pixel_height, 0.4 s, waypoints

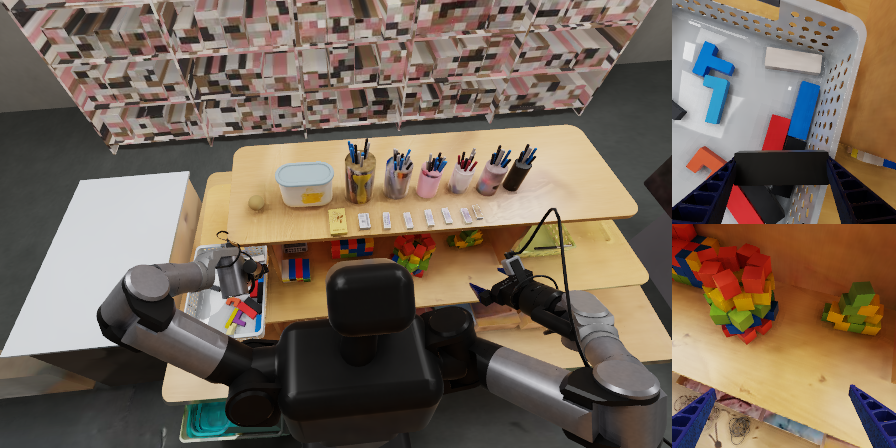R 420 948 462, -37 59 72, 89 0 46, 103. L -305 1045 522, -10 89 45, 93 -8 36, 71. Camera 1151, -2 82 57, 100 2 0

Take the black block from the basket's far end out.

L276285106498476503460
